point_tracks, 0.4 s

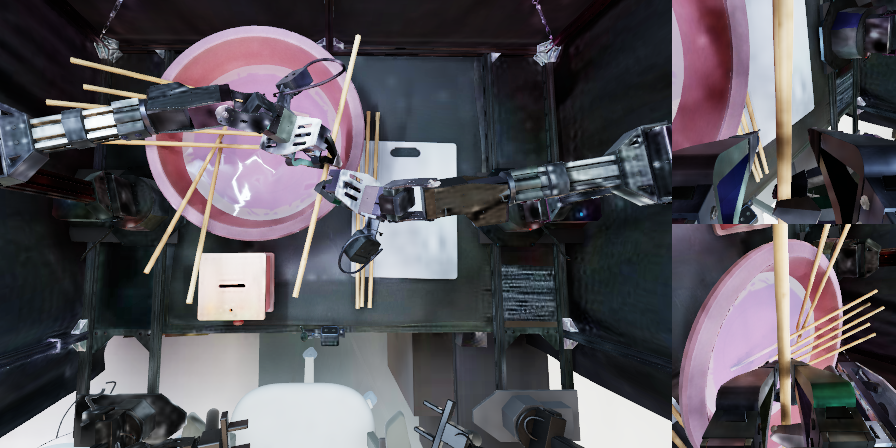R -26 -63 616, -75 -12 66, -62 -24 -75, 7. L -13 -114 624, 67 25 70, 70 11 -71, 33. Camera 862, 2 -9 -100
0: (375.5, 194.0, 0.537)
1: (326.9, 192.3, 0.626)
2: (317.3, 187.7, 0.606)
10: (278.5, 135.8, 0.540)
11: (339.0, 163.1, 0.605)
12: (319.5, 163.6, 0.643)

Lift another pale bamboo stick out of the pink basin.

0: (383.3, 197.5, 0.547)
1: (337.6, 196.6, 0.641)
2: (330.3, 193.6, 0.627)
10: (248.5, 104.2, 0.514)
11: (308.0, 146.0, 0.588)
12: (288.9, 142.9, 0.623)
